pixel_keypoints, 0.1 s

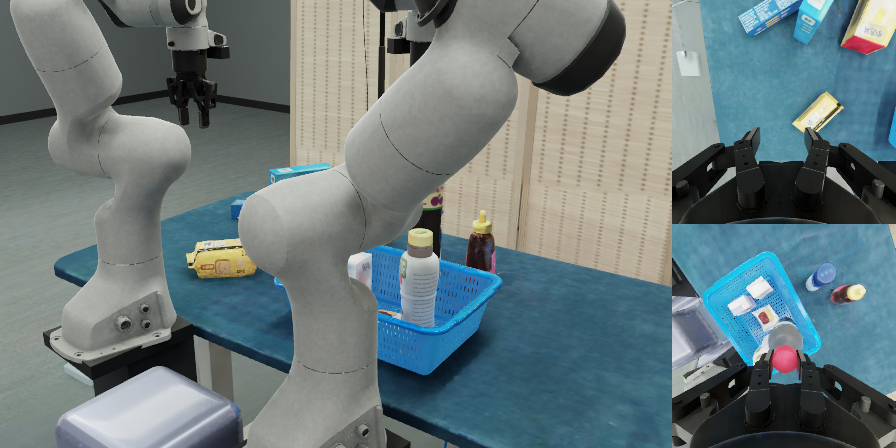R 160 -155 1191, 0 94 33, 92 -13 37, 27. L -317 -233 1552, 0 94 34, 81 20 -56, 54. Camera 633, 0 -94 -34

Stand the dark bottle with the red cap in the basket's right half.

R612309486603415492613413484 L355264500370348501349342499
